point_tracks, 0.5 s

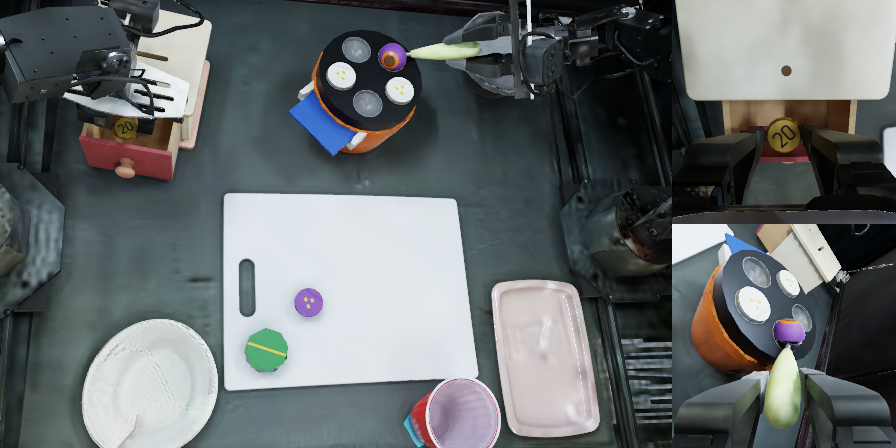R 164 -244 877, -95 5 29, -20 -83 -51, 23. L -266 -124 784, -21 18 96, 97 18 18, 29. Camera 854, 23 -31 -92
0: (542.1, 39.1, 0.842)
1: (454.1, 65.6, 0.888)
2: (450.9, 35.6, 0.866)
10: (112.7, 89.0, 0.669)
11: (145.4, 129.9, 0.789)
12: (105.0, 121.9, 0.780)

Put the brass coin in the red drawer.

0: (544.5, 41.9, 0.835)
1: (454.5, 64.1, 0.867)
2: (453.7, 43.9, 0.873)
10: (114.3, 91.6, 0.675)
11: (142.4, 130.8, 0.794)
12: (111.5, 124.5, 0.787)
